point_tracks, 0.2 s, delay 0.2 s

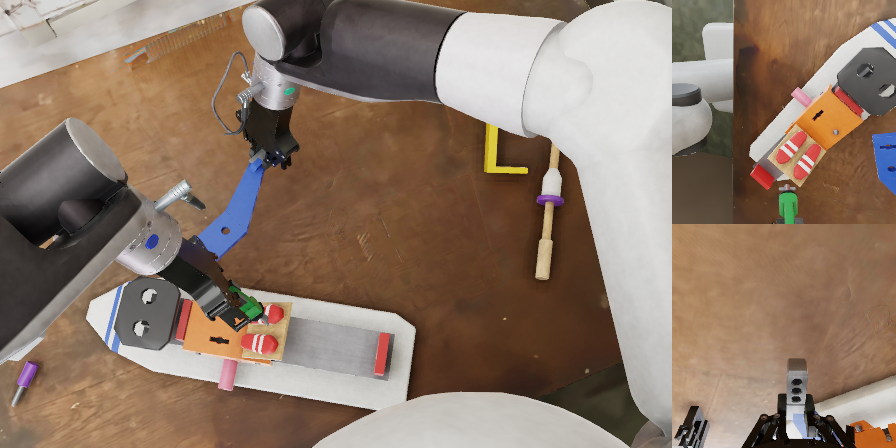R -96 -92 929, -19 46 87, 71 67 -20, 16. L -106 73 719, 36 41 84, -47 -70 54, 9. Camera 979, 0 -28 -96
0: (273.5, 98.3, 0.824)
1: (253.7, 145.2, 0.932)
2: (272.6, 163.0, 0.925)
10: (164.4, 251.5, 0.619)
11: (225.9, 285.1, 0.727)
12: (236.9, 306.3, 0.712)

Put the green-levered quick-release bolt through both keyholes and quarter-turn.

0: (252.2, 87.2, 0.760)
1: (238.0, 145.9, 0.864)
2: (250.8, 155.2, 0.861)
10: (152.2, 261.0, 0.612)
11: (217.7, 296.2, 0.718)
12: (225.3, 311.2, 0.708)
